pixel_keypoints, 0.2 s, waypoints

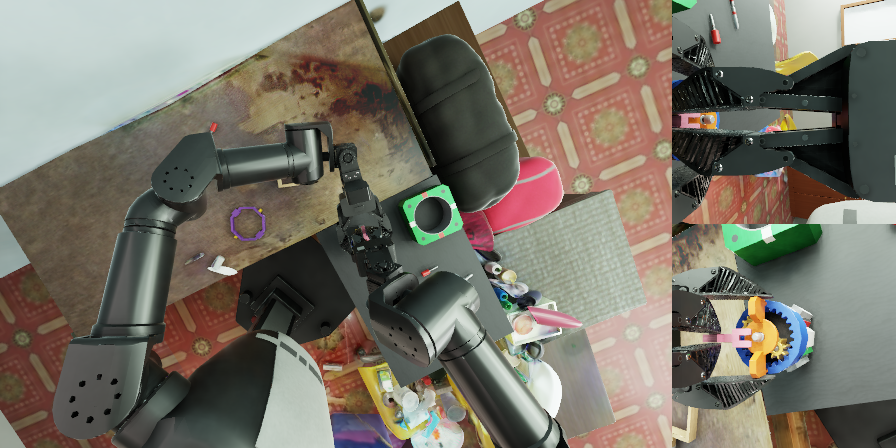R 69 17 690, -7 -35 93, -97 24 2, 8. L 84 71 713, 25 90 35, -97 25 4, 75. Camera 819, 0 11 -99

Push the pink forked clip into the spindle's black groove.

R538549503532515503525517503 L521477504522545505541537508
